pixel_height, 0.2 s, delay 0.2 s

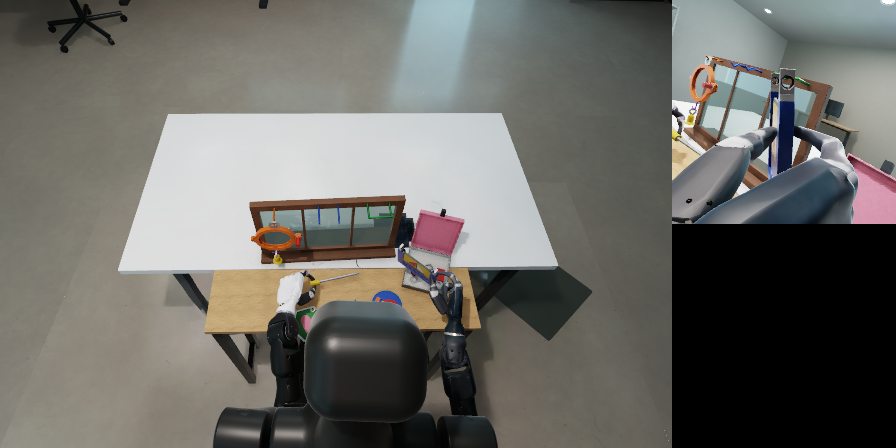R 284 990 496, -68 -28 68, 73 -31 61, 13, tips 1 94 166, 1 131 180, -12 97 120, -32 101 120, -51 103 118. L -54 1140 541, 60 71 38, -26 -28 93, 15, tips -13 112 155, -13 155 160, 5 116 106, 20 117 104, 41 119 104. Camera 1200, 1 83 56, 100 -1 0

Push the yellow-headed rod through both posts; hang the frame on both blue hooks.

R437273212498484504487t500499500i500500500 L313272126519509505485i500500500m500500500
